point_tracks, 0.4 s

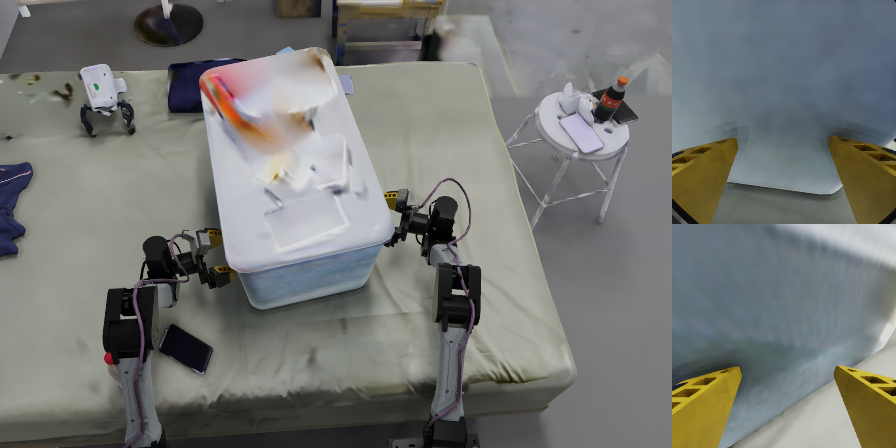R 108 -24 1474, -97 -20 9, 22 -78 59, 93. L -267 74 1409, 95 -23 22, 32 74 -59, 94. Camera 1354, 4 -55 -83
0: (421.6, 224.4, 1.463)
1: (372.9, 232.0, 1.440)
2: (380.4, 199.0, 1.507)
10: (182.5, 264.9, 1.383)
11: (235.2, 271.1, 1.375)
12: (225.9, 236.2, 1.443)

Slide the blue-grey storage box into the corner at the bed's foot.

0: (416.9, 229.6, 1.446)
1: (368.7, 241.4, 1.419)
2: (373.2, 206.0, 1.485)
10: (201.2, 271.7, 1.357)
11: (254.7, 279.9, 1.349)
12: (245.4, 242.2, 1.413)
